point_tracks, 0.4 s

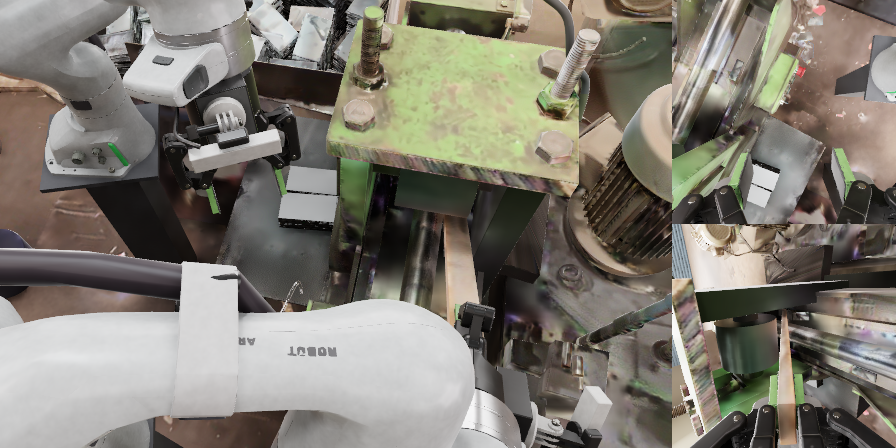R 140 107 608, 22 -35 91, -14 91 39, 13. L -104 -32 666, 11 74 66, -95 27 -15, 74. Camera 974, 0 -49 -87
0: (463.6, 392.3, 0.499)
1: (468.9, 309.9, 0.602)
2: (461.9, 335.9, 0.615)
10: (224.0, 107.7, 0.587)
11: (209.0, 207.6, 0.659)
12: (286.5, 186.4, 0.673)

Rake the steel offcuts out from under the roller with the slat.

0: (471.5, 381.4, 0.503)
1: (473.6, 315.7, 0.612)
2: (469.5, 332.2, 0.618)
10: (223.9, 107.9, 0.587)
11: (208.7, 207.9, 0.659)
12: (286.7, 186.4, 0.674)
